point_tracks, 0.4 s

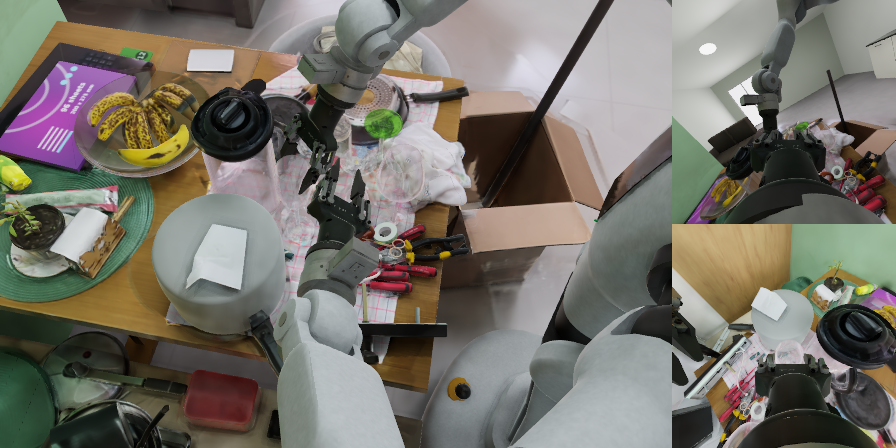R -78 -82 1031, -44 70 57, -55 -71 44, 64. L 18 -85 893, 13 -73 67, 83 44 33, 36. Camera 1040, 0 -52 -85
0: (320.5, 124.0, 0.963)
1: (304.2, 194.0, 1.013)
2: (279.6, 162.1, 1.049)
10: (337.7, 226.1, 0.813)
11: (362.6, 177.1, 0.902)
12: (332.6, 159.9, 0.884)

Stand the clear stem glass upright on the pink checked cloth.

0: (320.7, 134.0, 0.985)
1: (302.4, 198.9, 1.038)
2: (282.7, 173.2, 1.068)
10: (354.4, 229.2, 0.832)
11: (368.8, 183.9, 0.931)
12: (331.1, 171.8, 0.912)
